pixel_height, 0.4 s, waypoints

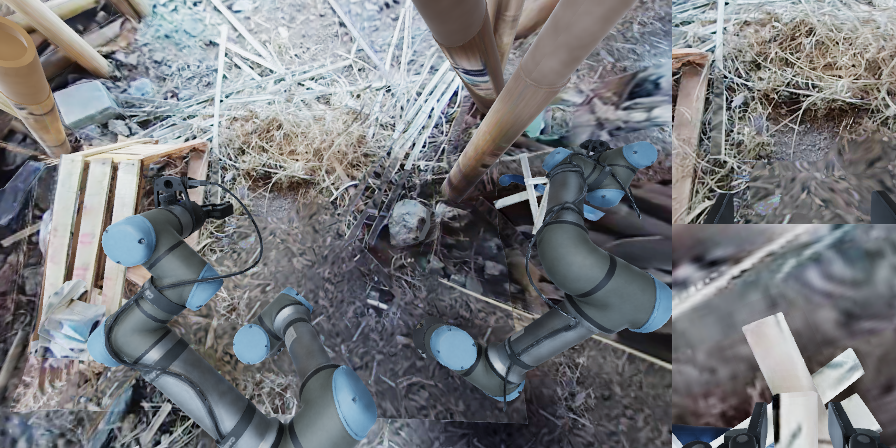R 814 1051 451, -4 97 22, 95 11 -31, 43. L -354 699 236, -1 86 51, 100 1 0, 87. Camera 1141, -4 97 25, 100 4 0

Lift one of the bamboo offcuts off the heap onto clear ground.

R553178084500500499457
